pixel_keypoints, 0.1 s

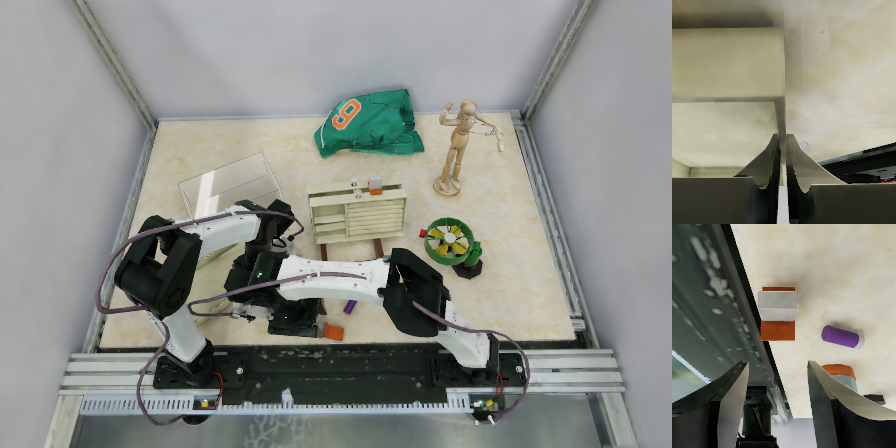R -38 216 887, 17 50 85, 10 -86 49, 44. L -220 157 991, -15 61 78, 62 67 -41, 4. Camera 952, -3 -50 -87

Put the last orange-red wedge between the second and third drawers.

R465620502477670500481623503 L409557500412599502409593499
